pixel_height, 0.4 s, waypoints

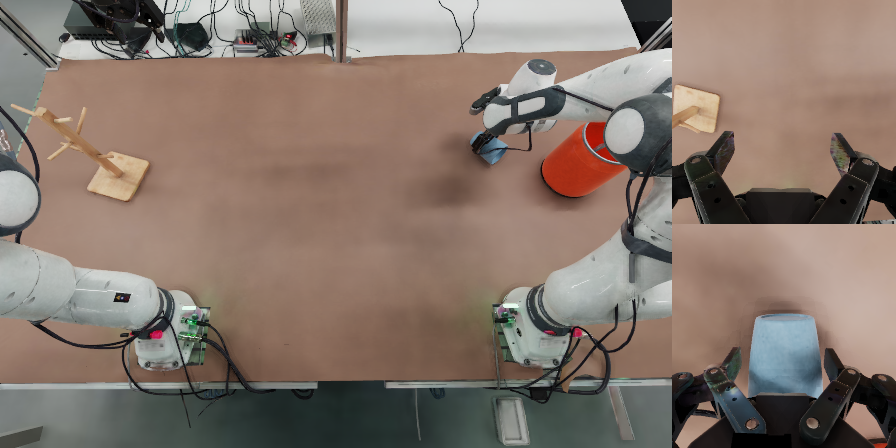R 508 1007 671, -1 100 0, 79 1 61, 84. L -447 571 667, 5 100 4, 100 -5 -1, 84. Camera 1037, -1 94 35, 100 1 0

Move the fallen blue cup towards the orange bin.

R483146023499501499448
